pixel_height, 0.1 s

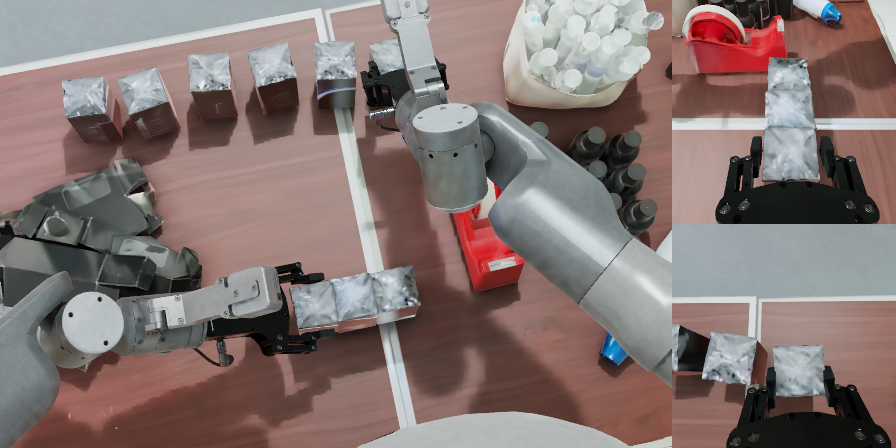R 67 1147 427, -14 76 63, 97 -1 23, 41. L -24 1155 162, 85 50 16, 19 -1 -98, 53. Camera 1253, 0 98 21, 100 0 0

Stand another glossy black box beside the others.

R397061126500500500459 L312303117500500500499
